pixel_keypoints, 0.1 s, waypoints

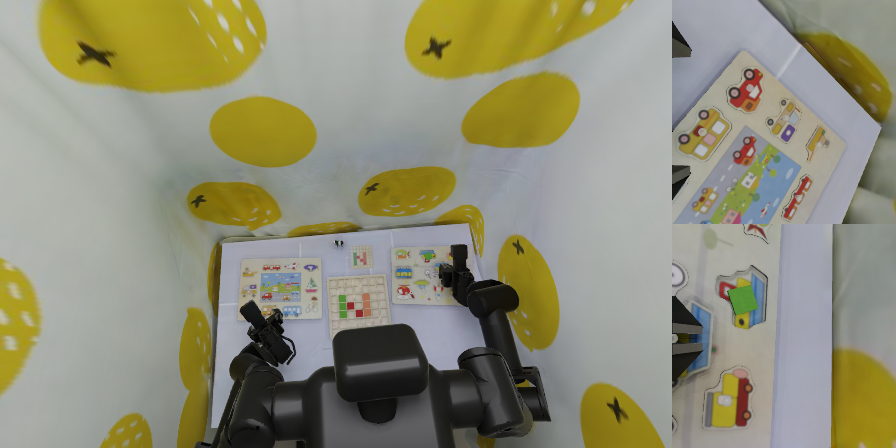R 396 162 1242, -2 -18 98, 100 -7 1, 7. L -240 321 1130, -34 -6 94, 78 -58 24, 79. Camera 1249, -2 -41 -91

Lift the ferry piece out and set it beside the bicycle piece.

R619581502605565502609565502 L434663501442628502415659499
